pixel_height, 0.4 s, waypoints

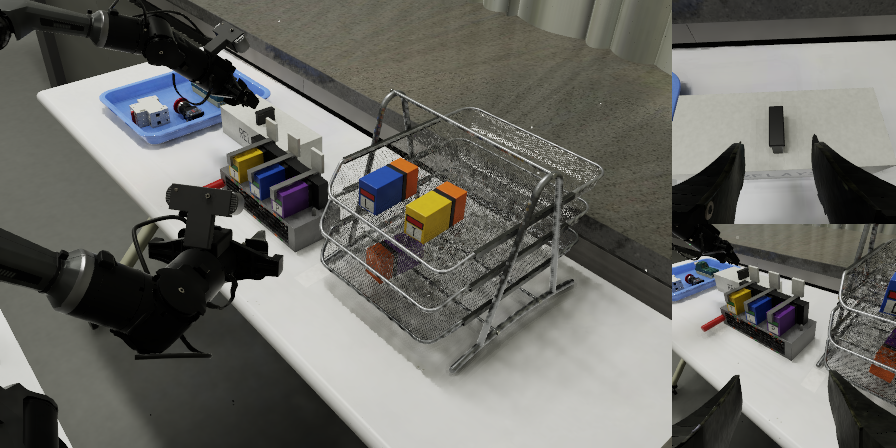R -121 512 647, 20 31 93, 98 -1 -21, 53. L -167 571 1145, 57 69 46, 62 1 -79, 46. Camera 704, 0 61 79, 100 -1 0

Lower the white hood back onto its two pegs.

R237235191500500500501 L248092141499499499501
